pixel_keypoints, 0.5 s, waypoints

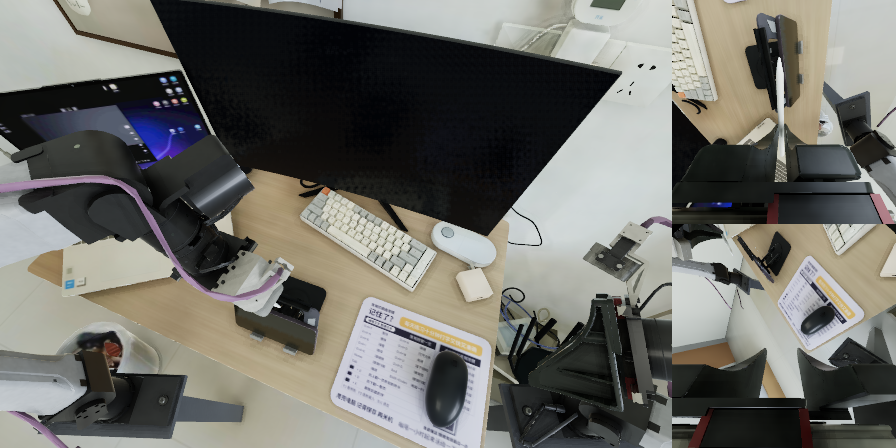R 246 171 362, -74 13 66, 67 10 73, 49. L -164 84 475, 30 57 76, -47 78 -41, 8. Camera 626, -1 -54 -84

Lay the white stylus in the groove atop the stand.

R857751500701726505712705496 L352523500404585512410568504
